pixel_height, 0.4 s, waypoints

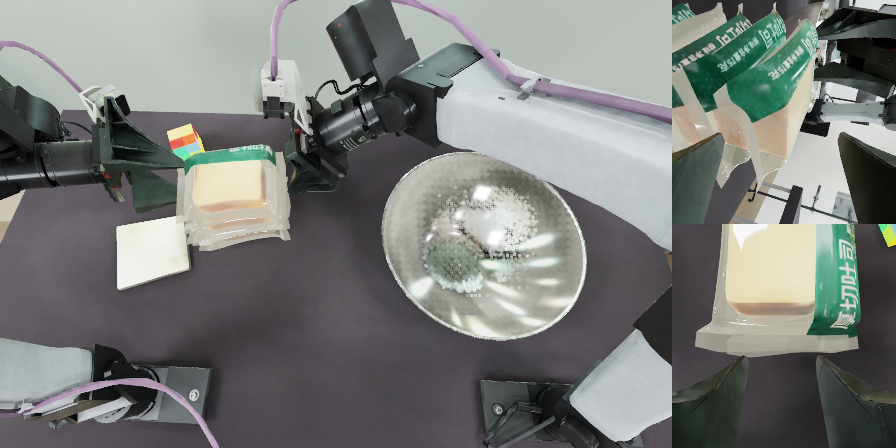R -73 402 252, -86 51 -10, -11 2 99, 51. L -234 393 240, 91 30 28, 31 -95 3, 86. Camera 561, -2 92 39, 100 2 0

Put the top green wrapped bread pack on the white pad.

R268174160500500499499 L177177168499500501501
